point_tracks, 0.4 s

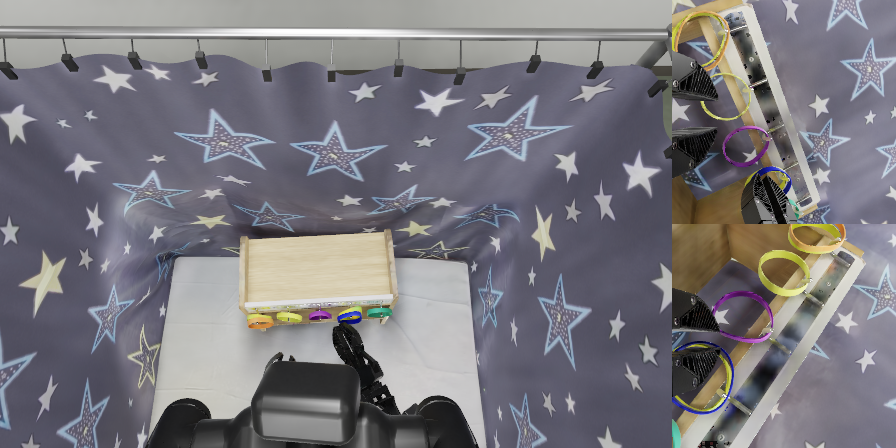R 12 275 1187, -44 -83 34, 74 -55 -38, 14. L -130 350 1171, 33 -94 11, 89 34 30, 24. Camera 1498, 0 -37 -93
0: (362.0, 372.3, 1.146)
1: (335.9, 332.0, 1.193)
2: (345.6, 326.0, 1.180)
10: (269.6, 405.4, 1.158)
11: (293.4, 361.9, 1.177)
12: (277.6, 357.6, 1.164)

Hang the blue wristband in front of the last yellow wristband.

0: (365.9, 400.9, 1.133)
1: (338.2, 359.8, 1.182)
2: (351.0, 352.4, 1.165)
10: (269.7, 405.5, 1.158)
11: (293.4, 362.0, 1.177)
12: (277.7, 357.7, 1.164)
